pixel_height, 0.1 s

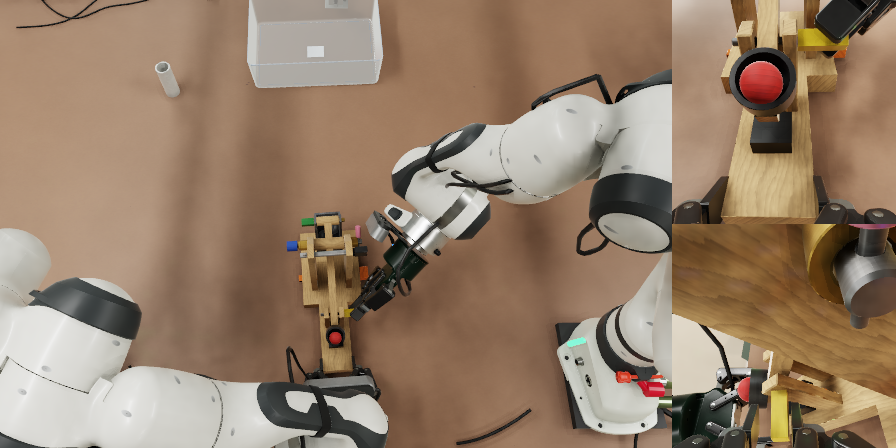R 30 1063 305, -67 44 -60, -4 79 61, 27. L -9 1135 218, -6 64 77, 100 0 7, 61. Camera 1154, -1 91 42, 100 1 0

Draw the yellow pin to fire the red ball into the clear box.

R357311092500500500498 L338365018499501500459
